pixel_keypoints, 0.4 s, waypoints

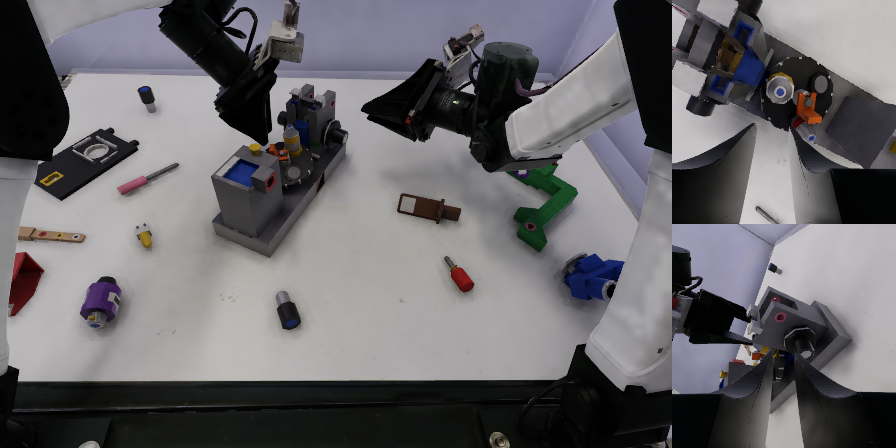R 62 -182 620, -79 -41 46, 37 28 89, 21. L -112 -152 621, 64 52 57, 3 72 -69, 33. Camera 483, 3 -65 -76

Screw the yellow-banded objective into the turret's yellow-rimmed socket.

R607363500535321504542339497 L363245421429348452423318460
